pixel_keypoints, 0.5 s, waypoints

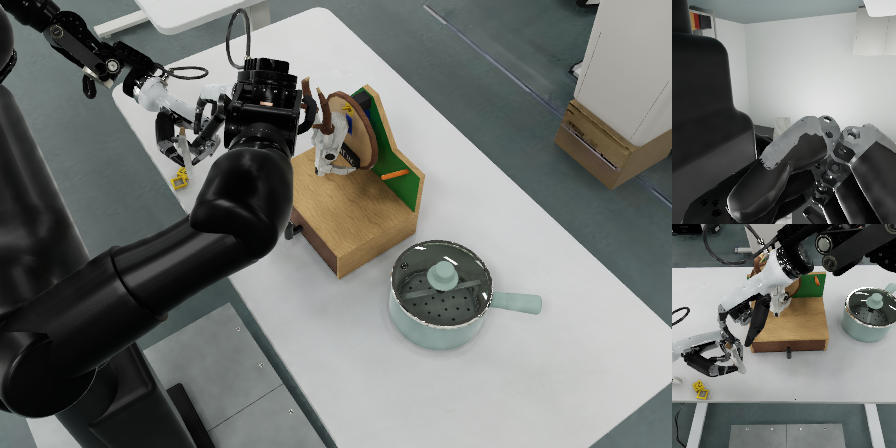R -225 -138 1009, -83 45 32, -12 -71 69, 27, tips -67 133 179, -67 175 195, -65 125 143, -84 131 130, -103 137 119. L -247 -101 1057, 10 84 -53, 99 -9 5, 9, tips 38 119 194, 42 163 208, 45 124 154, 66 127 145, 87 134 139. Camera 998, 0 -59 -81

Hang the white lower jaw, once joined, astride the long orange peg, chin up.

R417312499357384496359354500t500501500i500500500 L353338501358414497346415497t500500500
